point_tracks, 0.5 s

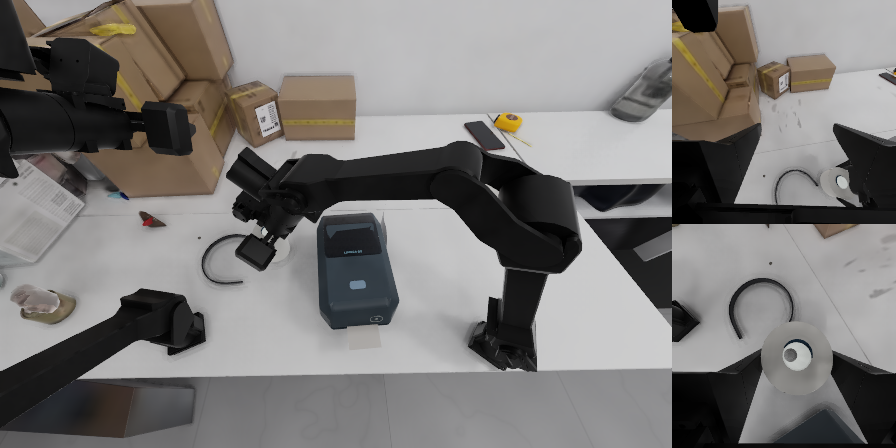R -148 25 521, -45 33 83, 42 -74 53, 64. L -276 -156 373, 14 -36 92, 99 12 -10, 86. Camera 532, -1 -58 -81
0: (284.4, 215.7, 0.422)
1: (258.7, 250.1, 0.499)
2: (280.2, 221.2, 0.543)
10: (76.6, 124.9, 0.262)
11: (194.3, 129.7, 0.368)
12: (133.8, 124.2, 0.378)

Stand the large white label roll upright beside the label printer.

0: (273.4, 237.6, 0.396)
1: (249.0, 272.8, 0.470)
2: (267.4, 241.3, 0.513)
10: (76.7, 124.7, 0.263)
11: (194.4, 129.7, 0.368)
12: (133.9, 124.2, 0.378)
